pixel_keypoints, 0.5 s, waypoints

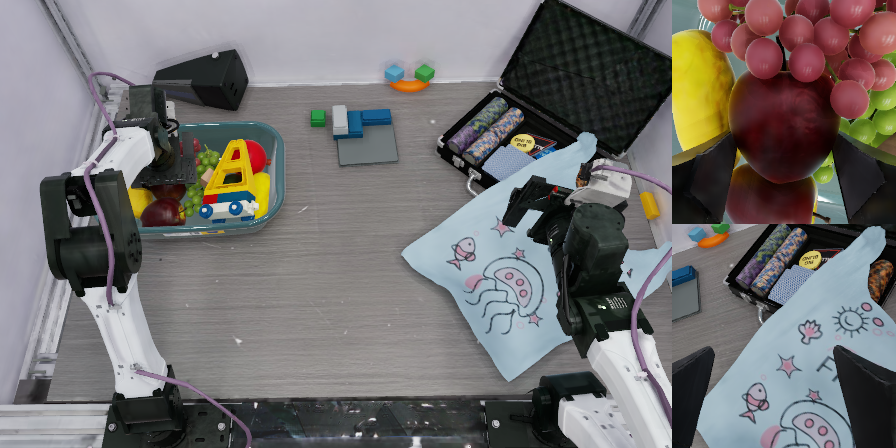R 325 -38 883, 10 -72 68, 97 23 10, 85. L -333 -81 1119, -15 8 98, 98 -10 16, 67. Camera 970, -2 -50 -87

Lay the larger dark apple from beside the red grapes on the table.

R719551500 L314399453336409455311412461
